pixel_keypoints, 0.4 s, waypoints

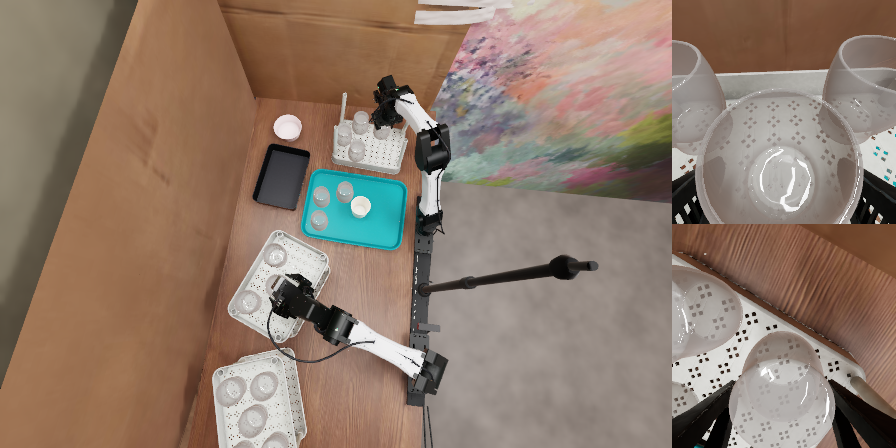R 194 -411 1359, -8 7 99, 94 -33 10, 60. L -167 194 1003, -71 -30 64, 54 -82 22, 81. Camera 1310, 0 -27 -96

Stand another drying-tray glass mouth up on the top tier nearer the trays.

R557318442541339447555332448 L482633460463584460446625462
